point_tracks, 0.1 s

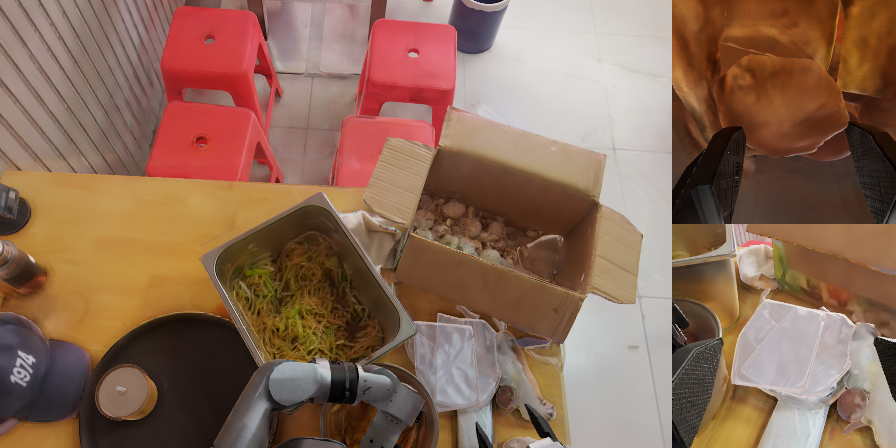R 264 308 879, -32 -72 62, 95 -26 19, 82. L 102 329 1000, 4 35 94, -86 -47 21, 53. Camera 1092, 1 -42 -91
0: (546.1, 498.0, 0.805)
1: (474.6, 430.6, 0.870)
2: (532.6, 409.5, 0.889)
10: (397.5, 405.8, 0.887)
11: (375.6, 397.7, 1.007)
12: (411.6, 419.8, 0.992)

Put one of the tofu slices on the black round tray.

0: (546.1, 498.0, 0.805)
1: (474.6, 430.7, 0.870)
2: (532.6, 409.5, 0.889)
10: (397.9, 405.4, 0.882)
11: (376.7, 397.9, 1.002)
12: (411.1, 419.3, 0.987)
